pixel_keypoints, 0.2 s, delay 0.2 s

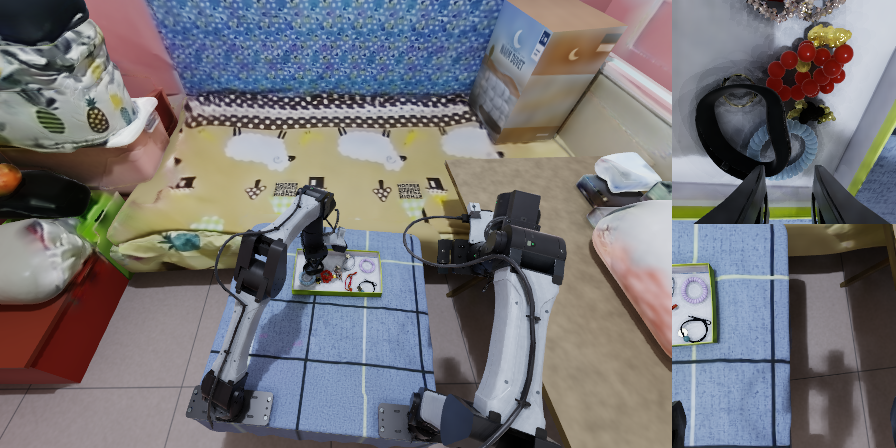R 277 79 642, 3 17 99, 100 7 -4, 98. L -68 121 928, -2 79 62, 26 60 -75, 24. Camera 869, 2 -63 -78

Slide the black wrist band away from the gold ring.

R653550500599551500654557500 L475510493479560499477548492
